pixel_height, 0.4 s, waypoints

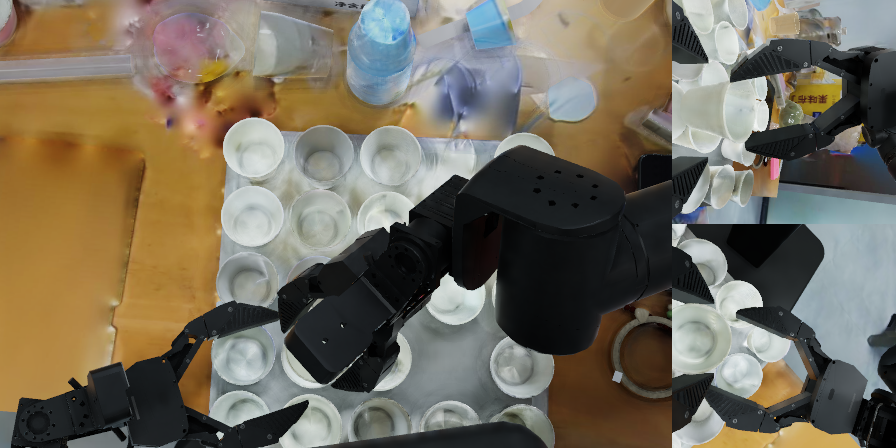R -17 908 46, -35 88 -32, -68 0 73, 66. L -42 944 38, 92 24 30, 31 0 -95, 85. Camera 1060, 0 98 18, 100 0 0

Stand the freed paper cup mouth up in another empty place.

R450359143499501499494 L294359116500500500501
